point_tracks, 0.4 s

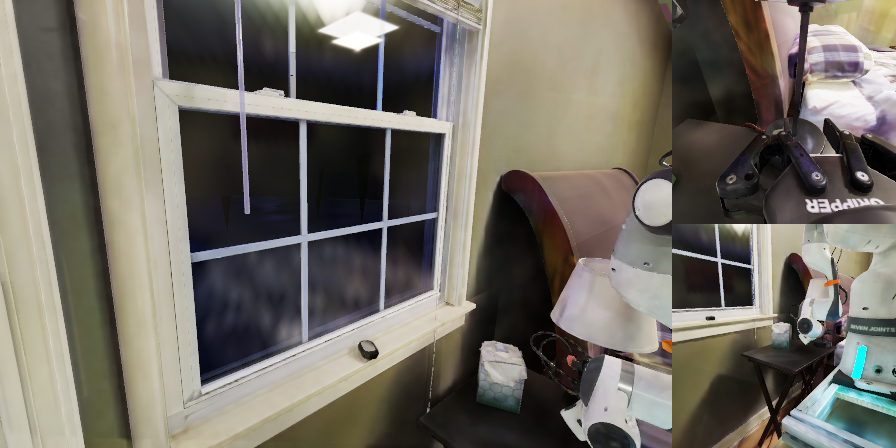R 709 431 857, 62 10 78, 77 13 -62, 50. Camera 680, 1 -98 -20
0: (606.8, 402.8, 0.763)
1: (588.7, 382.1, 0.879)
2: (622.8, 393.8, 0.835)

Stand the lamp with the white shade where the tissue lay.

0: (603.8, 399.1, 0.797)
1: (584.6, 379.5, 0.914)
2: (617.1, 390.3, 0.873)
